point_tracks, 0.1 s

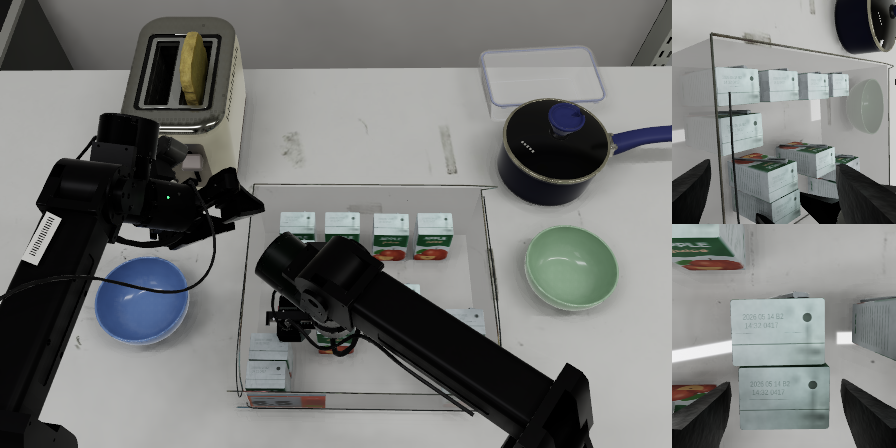R 1 139 866, 3 28 96, 100 0 -4, 69. L -122 -8 818, 69 11 71, 70 -31 -64, 70. Camera 898, -1 -50 -87
0: (333.5, 312.5, 0.751)
1: (304.3, 325.4, 0.868)
2: (369.6, 325.8, 0.865)
10: (158.0, 205.9, 0.733)
11: (263.0, 206.1, 0.790)
12: (220.8, 228.3, 0.847)

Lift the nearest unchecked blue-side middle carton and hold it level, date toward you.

0: (333.4, 313.7, 0.757)
1: (313.9, 325.5, 0.873)
2: (357.0, 326.0, 0.871)
10: (157.9, 205.9, 0.733)
11: (263.0, 206.1, 0.790)
12: (220.6, 228.4, 0.847)
